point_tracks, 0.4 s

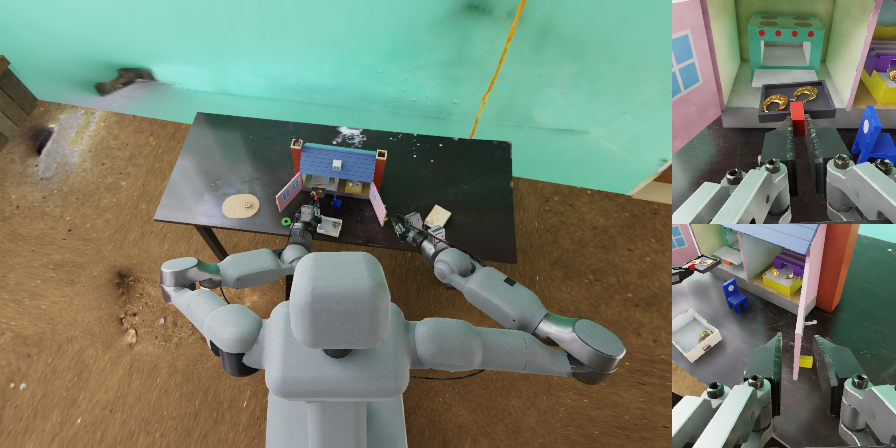R 201 -22 1238, -38 -45 81, 90 -39 21, 23. L -78 -91 1405, 19 -69 70, 98 10 -17, 8. Camera 1274, 1 -47 -88
0: (414.8, 234.1, 1.142)
1: (389.6, 219.8, 1.234)
2: (400.6, 215.0, 1.243)
10: (308.3, 221.7, 1.321)
11: (319.3, 200.6, 1.402)
12: (312.3, 200.0, 1.407)

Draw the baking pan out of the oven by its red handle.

0: (414.8, 234.1, 1.141)
1: (389.5, 219.8, 1.233)
2: (400.6, 214.9, 1.243)
10: (309.0, 232.9, 1.291)
11: (322.5, 213.0, 1.375)
12: (317.7, 213.2, 1.383)
